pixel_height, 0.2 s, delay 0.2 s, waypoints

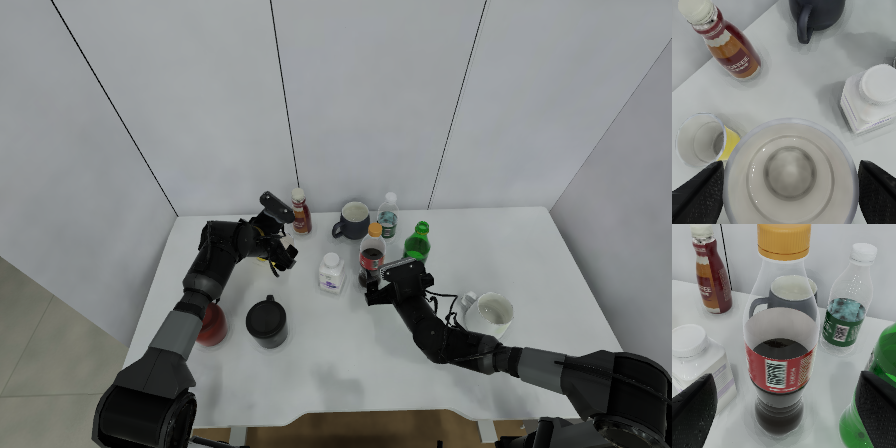R 100 664 403, -26 39 88, 95 -4 30, 79. L -138 621 444, 20 83 53, 77 20 -60, 74. Camera 844, -2 78 63, 100 2 0

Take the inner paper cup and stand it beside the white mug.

R394281184506477493502 L292260226507527504498
